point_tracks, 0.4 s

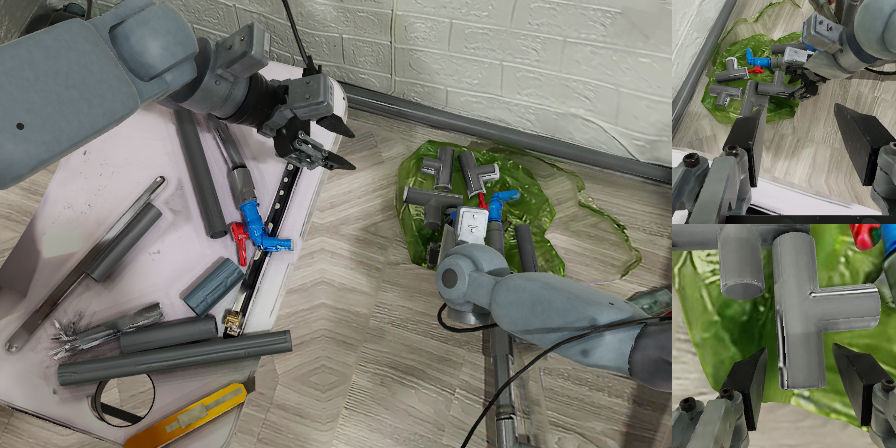R 202 48 1249, 7 -8 99, 99 12 -6, 45. L 16 -95 910, 69 27 67, 2 92 -39, 45. Camera 1196, 0 -39 -92
0: (458.4, 260.1, 1.129)
1: (432.7, 248.9, 1.251)
2: (469.8, 253.6, 1.247)
10: (278.1, 114.7, 0.830)
11: (348.9, 172.7, 0.897)
12: (347.7, 127.9, 0.923)

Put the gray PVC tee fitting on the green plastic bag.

0: (462.5, 257.5, 1.086)
1: (435.3, 246.2, 1.208)
2: (474.2, 251.1, 1.204)
10: (278.0, 114.6, 0.830)
11: (348.9, 172.9, 0.897)
12: (347.6, 127.4, 0.923)
